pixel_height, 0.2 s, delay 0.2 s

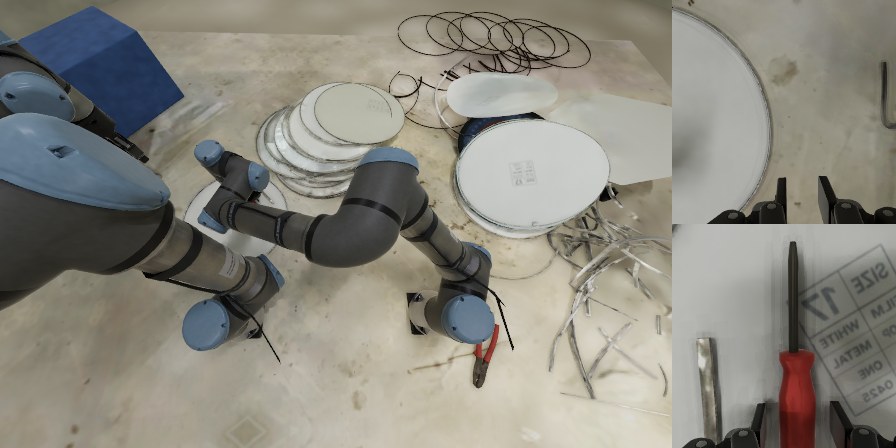R -336 750 363, 0 100 0, -73 0 -68, 47. L -623 536 419, 0 100 0, -87 0 49, 25. Camera 772, 2 94 34, 100 -2 0

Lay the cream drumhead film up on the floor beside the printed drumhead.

R248197070500499500499 L140157236500500500501
